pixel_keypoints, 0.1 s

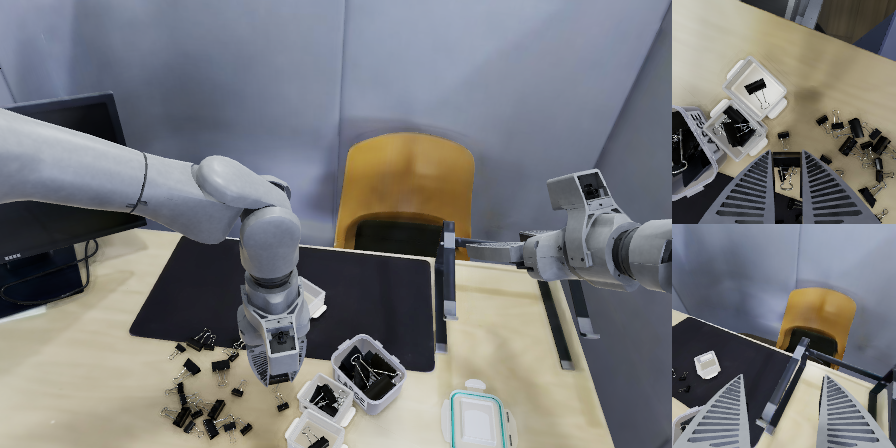R 256 32 757, -28 0 96, 94 -19 27, 88. L -94 245 788, -4 75 66, -97 13 -21, 31. Camera 800, 3 -76 -65

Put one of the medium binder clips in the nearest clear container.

R717535500632542499692520501 L448671481438740488463738478
